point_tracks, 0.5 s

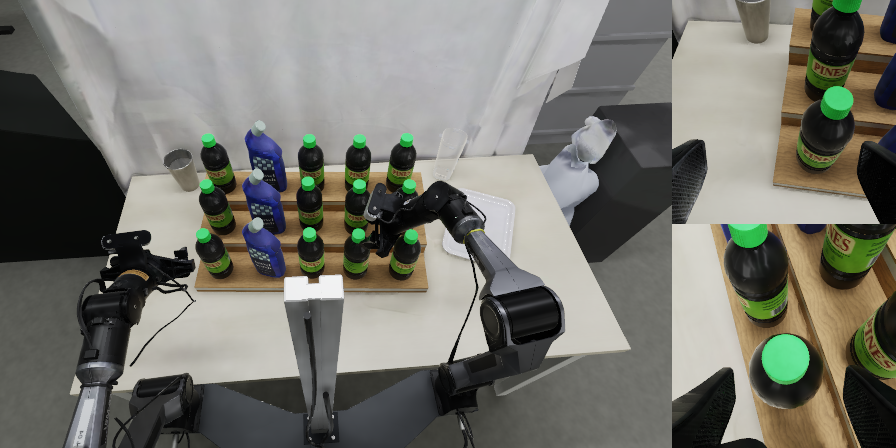R 76 18 881, -60 29 75, 29 -79 54, 63. L -360 64 782, -12 -29 95, 99 -9 10, 87. Camera 976, 0 -56 -83
0: (406.9, 215.6, 0.792)
1: (364.3, 246.5, 0.859)
2: (372.9, 217.8, 0.904)
10: (138.8, 280.8, 0.668)
11: (187.3, 252.9, 0.787)
12: (133.4, 258.0, 0.777)

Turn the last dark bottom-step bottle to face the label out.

0: (394.9, 220.2, 0.814)
1: (354.7, 250.2, 0.882)
2: (363.2, 222.3, 0.926)
10: (138.8, 280.8, 0.668)
11: (187.6, 252.8, 0.787)
12: (133.2, 258.1, 0.777)
